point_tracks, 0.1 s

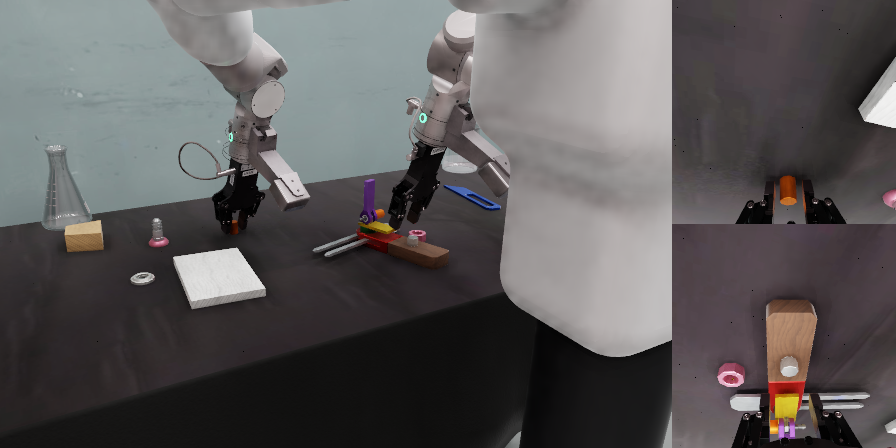R 109 -9 932, -25 81 54, -70 24 -67, 38. L -178 4 1032, -24 80 56, -74 23 -64, 27. Camera 366, 0 -94 -34
0: (430.1, 151.9, 0.867)
1: (416.2, 214.0, 0.951)
2: (393.3, 222.5, 0.912)
10: (244.3, 168.1, 0.965)
11: (222.5, 229.3, 1.017)
12: (245.3, 223.2, 1.047)

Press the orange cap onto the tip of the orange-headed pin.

0: (430.1, 151.9, 0.867)
1: (416.4, 214.0, 0.952)
2: (393.2, 222.5, 0.912)
10: (244.3, 168.1, 0.965)
11: (229.2, 227.6, 1.026)
12: (238.8, 225.0, 1.038)
